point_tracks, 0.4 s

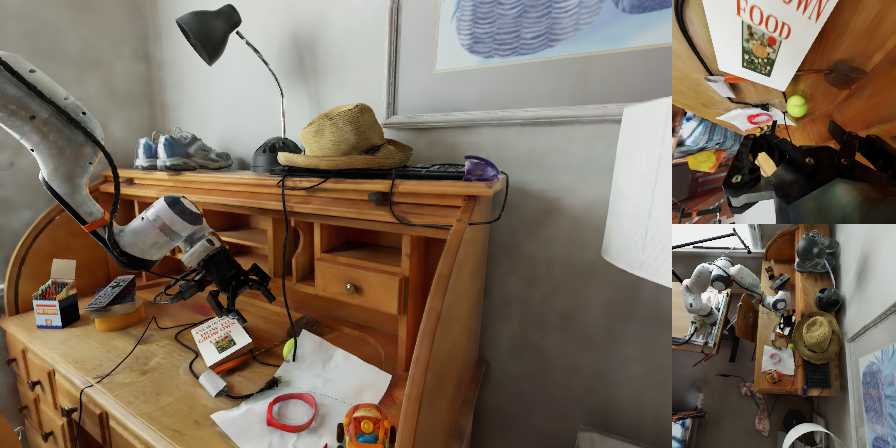R -173 205 759, 68 72 -13, 54 -37 75, 88. Camera 464, 0 -98 -20
0: (227.4, 274.2, 0.774)
1: (242.8, 327.3, 0.718)
2: (276.5, 300.1, 0.799)

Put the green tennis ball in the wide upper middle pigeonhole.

0: (242.0, 285.2, 0.776)
1: (257.6, 339.2, 0.718)
2: (290.5, 311.3, 0.798)
